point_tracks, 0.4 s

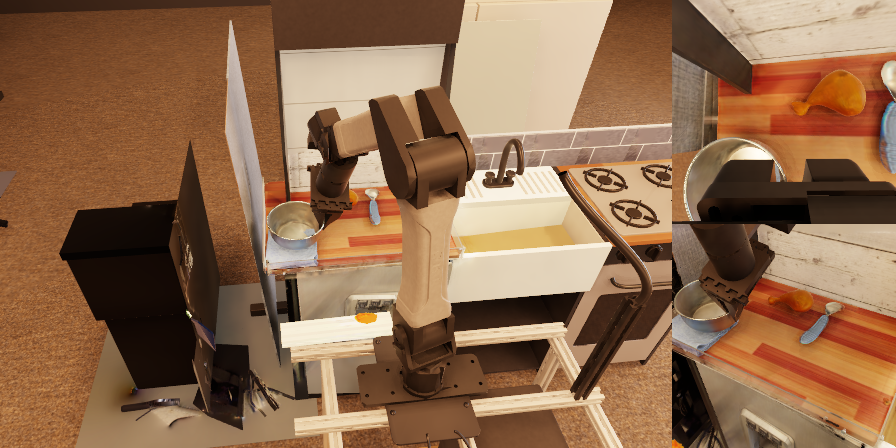R -29 3 1018, -21 42 88, 98 6 21, 3. Camera 711, 0 -75 -66
0: (334.4, 197.8, 0.912)
1: (316.3, 225.0, 1.016)
2: (327.5, 225.7, 1.021)

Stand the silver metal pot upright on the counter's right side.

0: (345.5, 179.2, 0.888)
1: (326.4, 208.8, 0.992)
2: (336.3, 209.6, 0.996)
